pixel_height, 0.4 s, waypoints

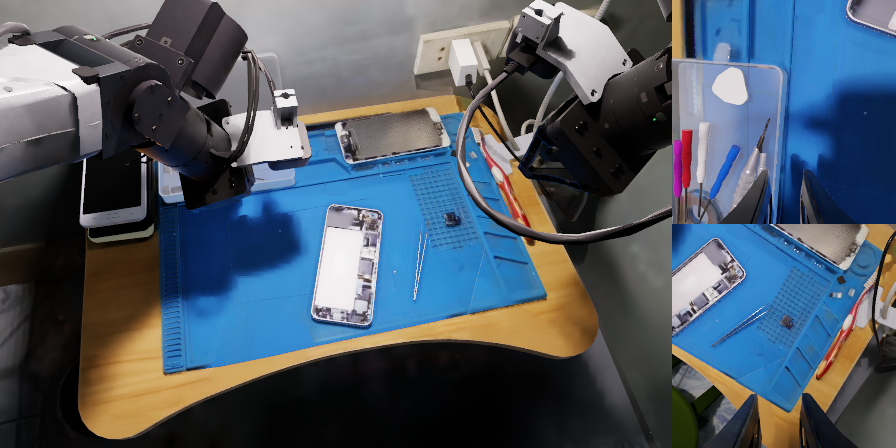R 188 341 234, -25 94 25, 71 0 71, 24. L -99 474 293, 22 93 29, 26 23 -94, 19. Camera 548, 2 90 44, 100 -3 0

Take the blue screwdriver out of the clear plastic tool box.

R541158207500500500500 L199151082513548513499
